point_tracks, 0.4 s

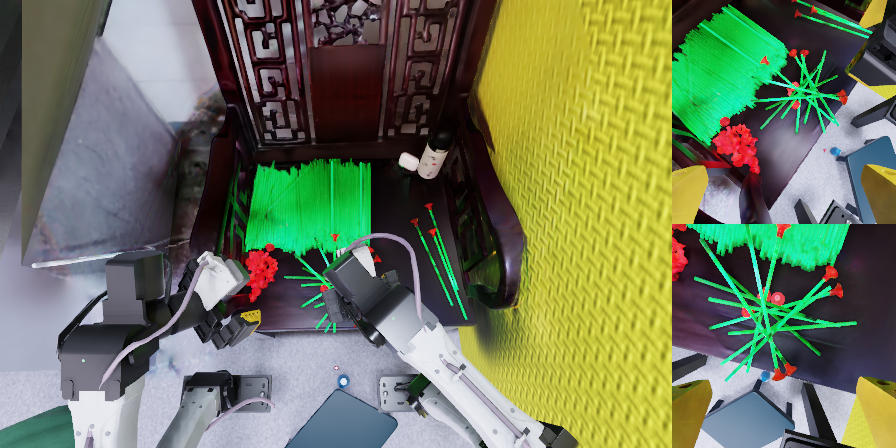R 48 138 713, -10 3 99, 96 -28 10, 94. L -174 121 619, 55 -10 83, 63 71 -33, 94. Camera 906, -2 -36 -93
0: (370.8, 303.4, 0.593)
1: (332.6, 300.0, 0.707)
2: (385.5, 283.4, 0.718)
10: (175.3, 313.5, 0.519)
11: (255.9, 317.8, 0.600)
12: (221.4, 268.2, 0.637)

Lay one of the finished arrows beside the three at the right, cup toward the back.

0: (364.4, 305.6, 0.603)
1: (328.8, 300.6, 0.718)
2: (381.5, 285.6, 0.727)
10: (181.9, 319.1, 0.521)
11: (262.2, 325.2, 0.598)
12: (231.0, 272.1, 0.636)
